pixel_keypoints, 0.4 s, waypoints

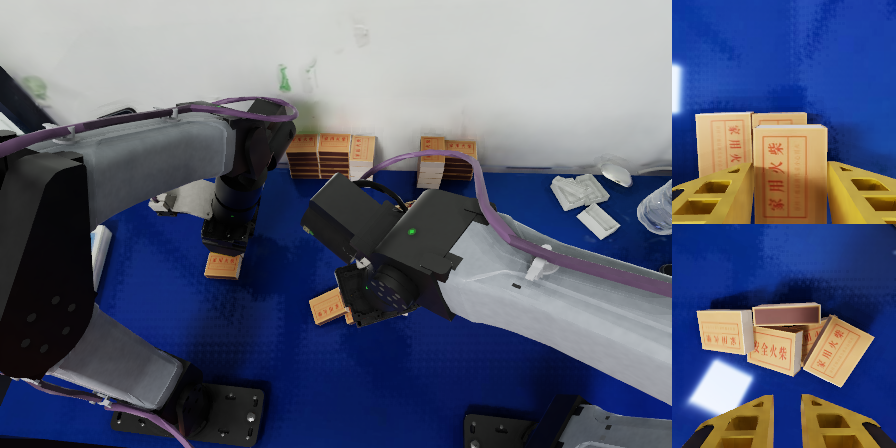R 51 90 543, -6 29 96, 96 -25 13, 10. L -167 11 652, -32 39 86, 10 -89 44, 35. Camera 619, -7 -46 -89

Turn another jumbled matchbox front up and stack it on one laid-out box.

R551581523525599523544591521 L400460498393495493386536495
